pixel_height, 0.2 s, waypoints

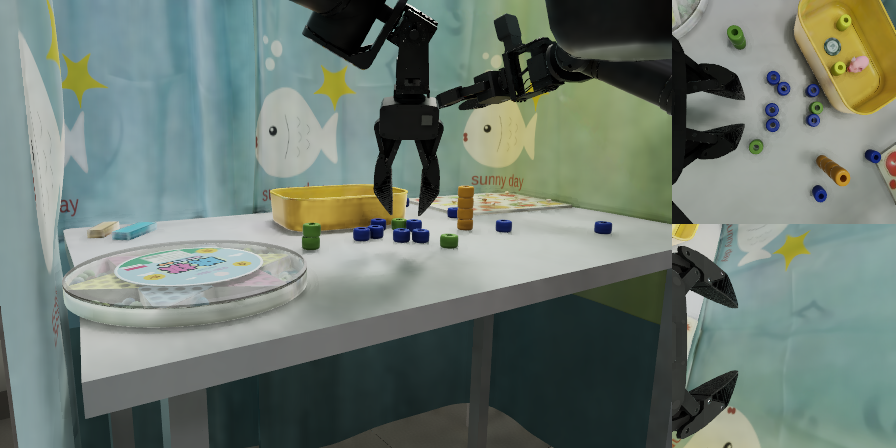R 247 -25 1254, -61 29 73, 77 1 64, 92. L 104 130 792, 2 97 25, 99 1 -13, 36. Camera 194, 0 19 98, 100 0 0

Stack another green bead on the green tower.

L423209062499505499501
